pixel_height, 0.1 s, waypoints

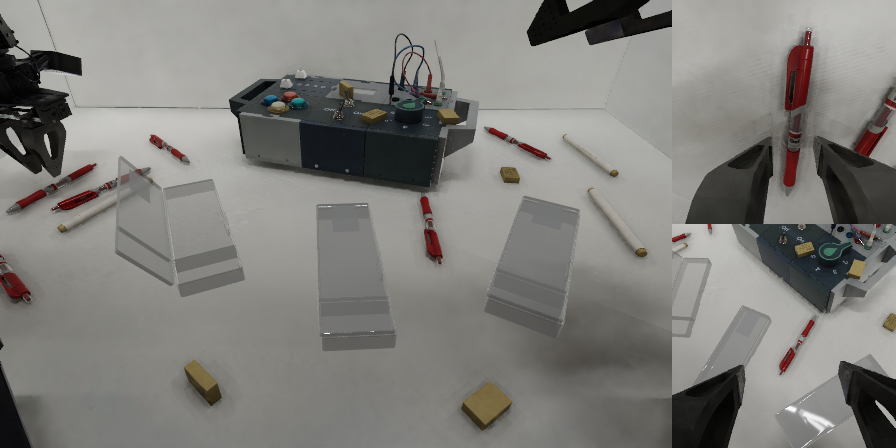R 173 57 317, -41 69 59, 87 9 49, 68. L -423 267 514, 2 100 -1, 95 -2 -30, 27. Camera 312, 0 59 81, 100 0 0

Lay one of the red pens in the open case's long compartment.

R577027255 L045161045501501500501
